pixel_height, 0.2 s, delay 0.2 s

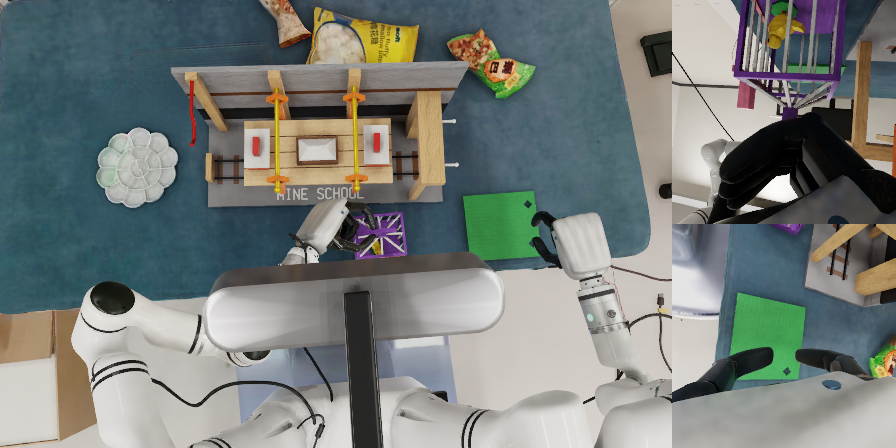R 367 978 135, -42 86 30, -18 -40 90, 20, tips 2 102 116, -13 121 146, -18 70 92, -34 75 80, -51 77 69. L 71 969 132, 92 36 -13, 11 9 99, 7, tips -3 101 110, 16 112 142, 20 69 88, 37 74 78, 53 78 69. Camera 1127, 0 99 15, 100 0 0

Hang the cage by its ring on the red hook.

R535232149500500500506t500500500i500500500 L375231188500501501493t500500500i500500500
